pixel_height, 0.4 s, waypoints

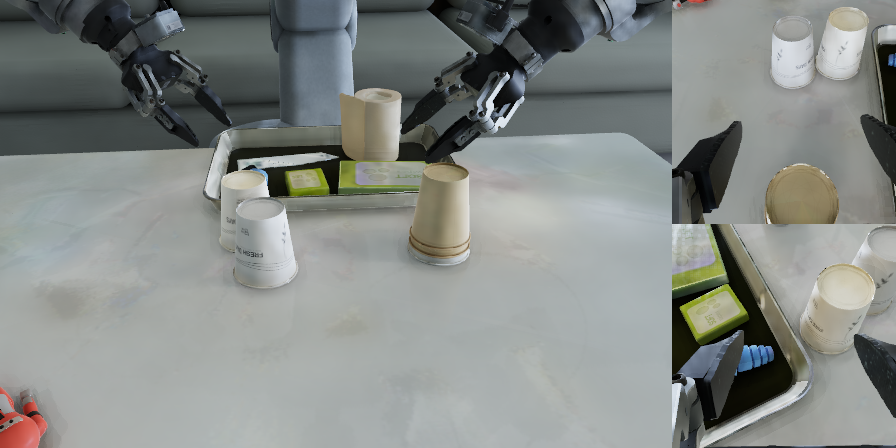R -161 266 680, 68 67 -29, -38 -1 -92, 72. L 87 241 575, -75 64 -16, -22 -1 98, 74. Camera 383, 0 51 86, 100 1 0

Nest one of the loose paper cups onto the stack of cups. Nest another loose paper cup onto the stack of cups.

R206145111499514497501 L334165128499508500501
